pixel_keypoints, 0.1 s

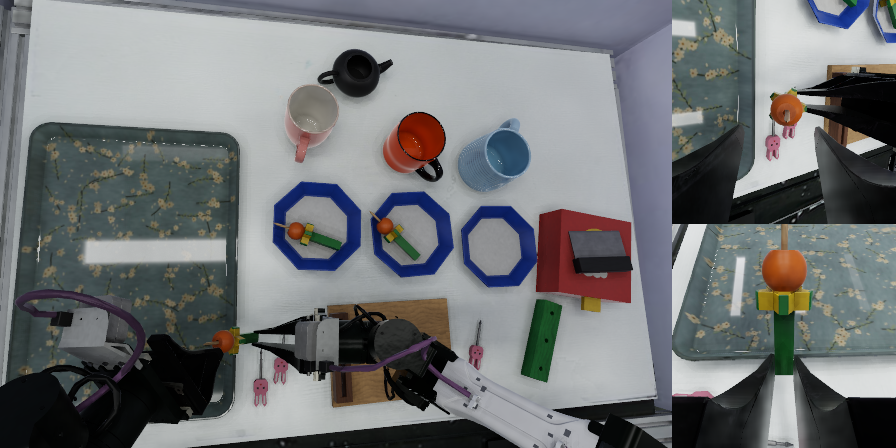R -106 163 603, -100 -3 -6, 2 -99 16, 13. L -172 155 511, 25 -52 82, 92 -13 -36, 52. Camera 708, 21 -15 -97

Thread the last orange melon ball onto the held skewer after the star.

R525677492442677501444655499 L293873444392734452336720451
